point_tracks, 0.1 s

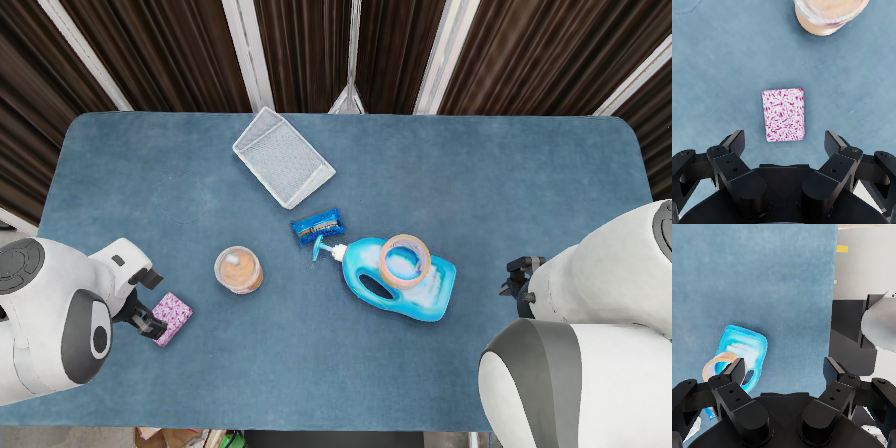R 240 138 562, 1 39 92, -1 92 -39, 85. L -354 161 764, 2 35 94, 77 59 -24, 85. Camera 874, -2 -36 -93
0: (554.4, 307.9, 0.451)
1: (506.5, 287.7, 0.582)
2: (518.3, 366.1, 0.541)
10: (111.1, 299.3, 0.651)
11: (164.3, 329.5, 0.751)
12: (126.8, 293.2, 0.776)

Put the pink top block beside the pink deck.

10: (123.8, 301.9, 0.692)
11: (174.4, 329.5, 0.791)
12: (136.0, 298.2, 0.815)
